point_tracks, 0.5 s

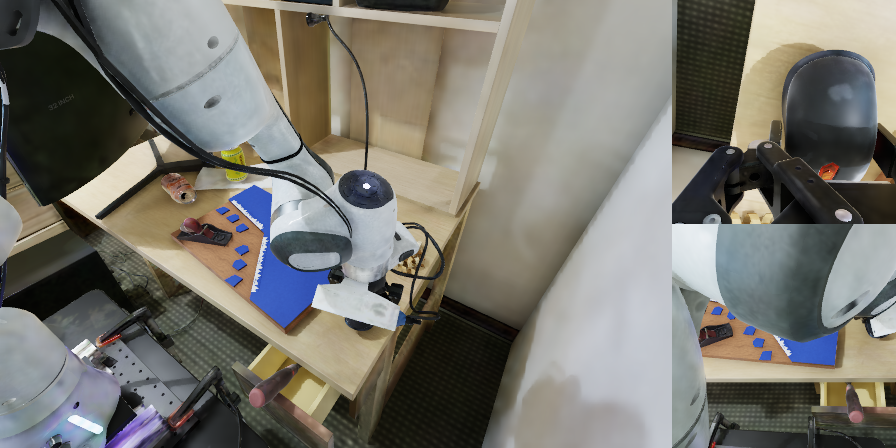R 60 165 686, 7 61 79, -93 -23 27, 65. Camera 616, -1 -76 -65
0: (364.8, 274.6, 0.592)
1: (385.1, 309.2, 0.674)
2: (345.7, 297.1, 0.697)

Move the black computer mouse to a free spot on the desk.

0: (346.8, 291.3, 0.549)
1: (356.1, 317.8, 0.645)
2: (332.9, 319.7, 0.642)
